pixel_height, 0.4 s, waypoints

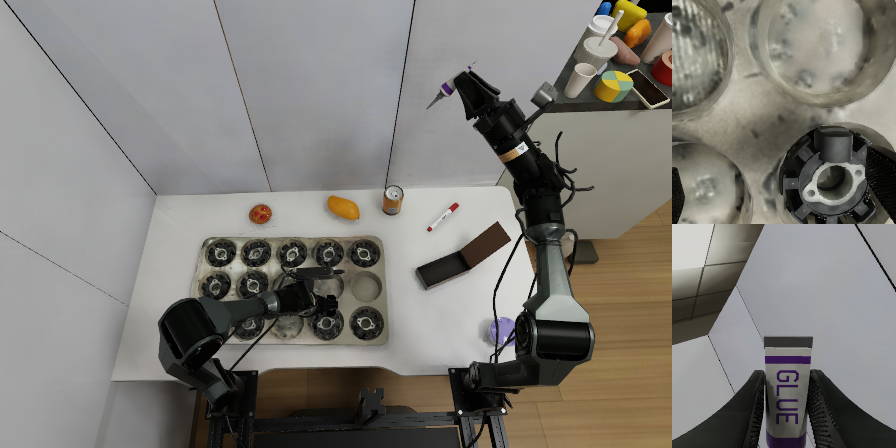R 205 427 521, -62 -50 61, 41 45 79, 24. L -99 1007 315, 2 98 22, 100 -2 -2, 99. Camera 1082, -2 87 50, 100 3 0

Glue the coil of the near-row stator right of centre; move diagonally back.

R465079655500500500487 L323320079505498502501
